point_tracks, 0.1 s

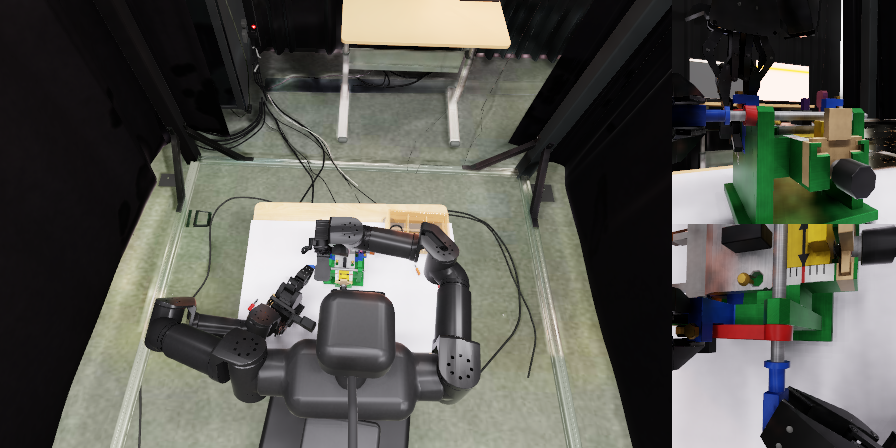R -33 83 1319, 1 21 98, -100 -6 2, 9. L -94 159 1293, 55 -74 39, -1 46 89, 18. Camera 1337, 1 -46 -89
0: (325.5, 241.9, 1.202)
1: (330.8, 247.9, 1.319)
2: (322.5, 247.4, 1.319)
10: (287.7, 298.3, 1.247)
11: (309.0, 271.9, 1.310)
12: (308.3, 268.0, 1.276)

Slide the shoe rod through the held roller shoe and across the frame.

0: (325.5, 241.9, 1.202)
1: (329.4, 247.8, 1.319)
2: (323.8, 247.4, 1.319)
10: (288.3, 298.5, 1.246)
11: (309.4, 271.2, 1.301)
12: (309.1, 269.1, 1.284)
